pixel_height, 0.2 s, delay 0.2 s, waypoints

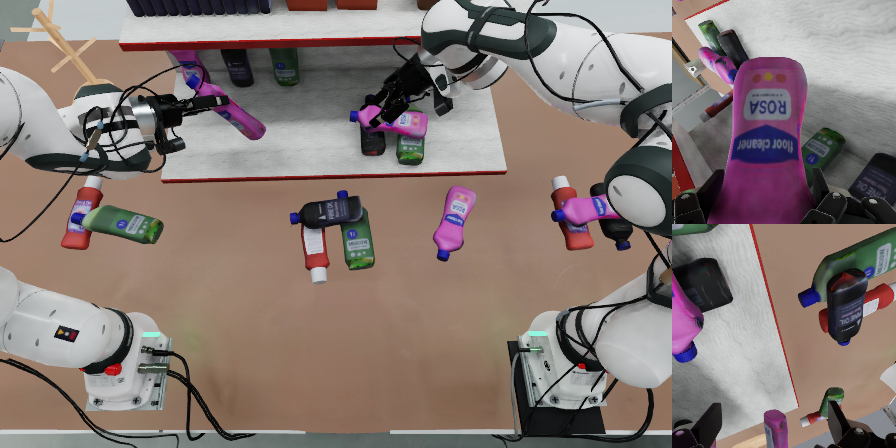R 84 805 599, -65 74 -17, -11 -32 -94, 89. L -294 830 653, 75 42 51, -63 70 35, 75. Camera 1044, 0 93 36, 100 0 0

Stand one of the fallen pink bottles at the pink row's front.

R400106199515504464499 L202091181500471538461
